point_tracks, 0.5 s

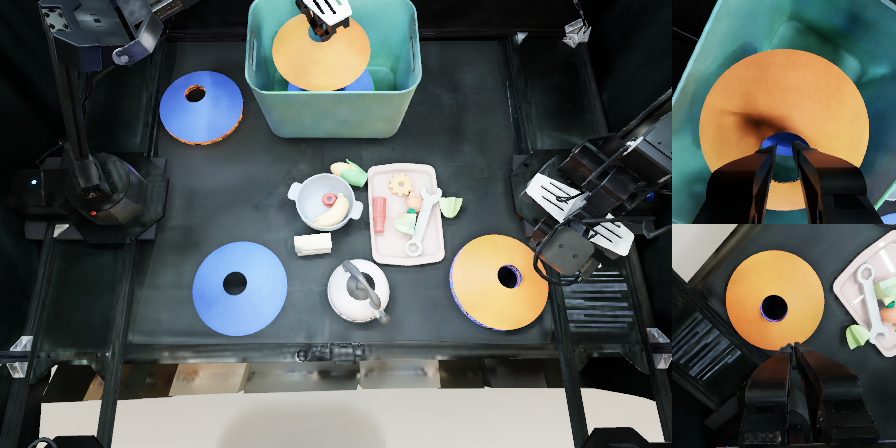R 322 30 643, -16 47 87, -78 -60 18, 0. L -27 -353 741, 9 24 97, 50 83 -25, 11. Camera 814, 1 -31 -95
0: (590.4, 204.5, 0.539)
1: (542.9, 246.7, 0.641)
2: (532.0, 239.1, 0.645)
10: (311.8, -21.3, 0.625)
11: (325.5, 39.0, 0.737)
12: (317.1, 26.9, 0.745)

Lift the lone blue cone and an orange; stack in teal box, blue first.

0: (573.6, 231.8, 0.591)
1: (532.9, 265.8, 0.695)
2: (522.9, 258.8, 0.699)
10: (323.4, 10.5, 0.682)
11: (338.6, 68.1, 0.790)
12: (323.0, 44.4, 0.806)
